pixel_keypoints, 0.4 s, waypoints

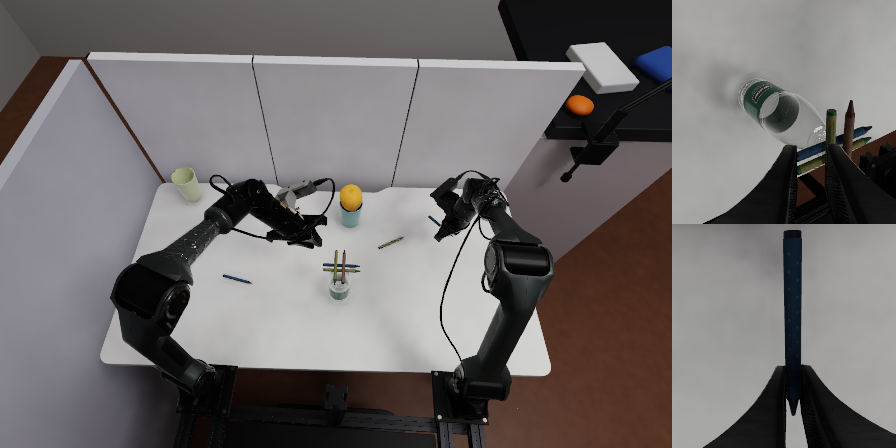R 324 19 1043, -4 43 90, 74 -59 31, 7. L -53 43 872, 56 46 69, 83 -25 -50, 16. Camera 1005, 1 -52 -86

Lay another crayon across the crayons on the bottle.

R593482362581514381584506380 L432461615462489622454490615
